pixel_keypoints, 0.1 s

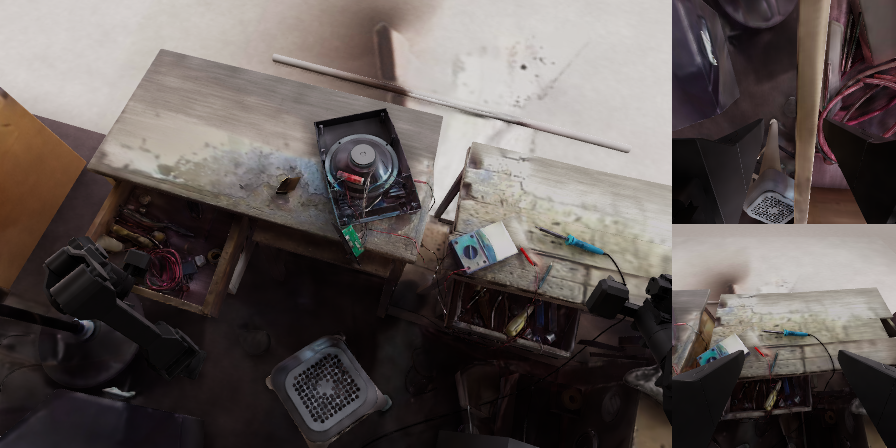R 535 116 782, 24 -43 87, 95 30 -12, 86. L -523 184 1154, 2 41 91, 30 -87 39, 54. Camera 1062, 0 -41 -91

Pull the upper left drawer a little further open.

R825662500768583500829611500 L280593504309592505295635502
